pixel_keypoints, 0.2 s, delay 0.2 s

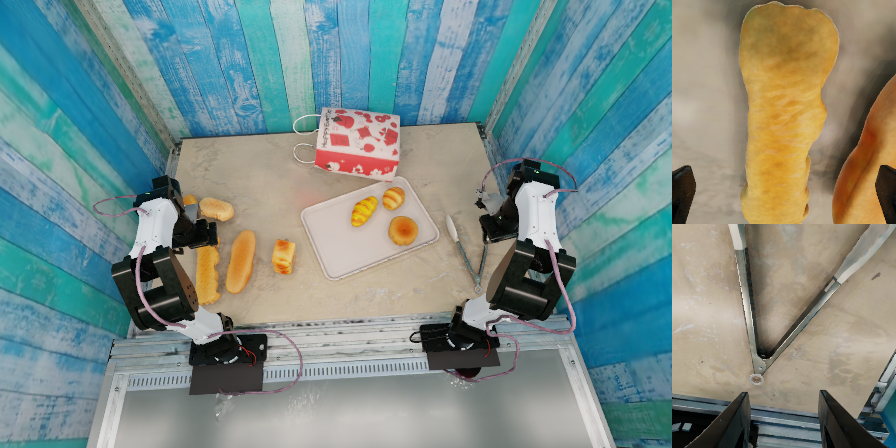R 412 39 939, 2 50 86, 96 -24 12, 34. L -378 64 980, 0 45 89, 97 -21 10, 90. Camera 980, -2 -49 -87

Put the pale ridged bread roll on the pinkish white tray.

R673487500645527499665519500 L353456541386474546351512518
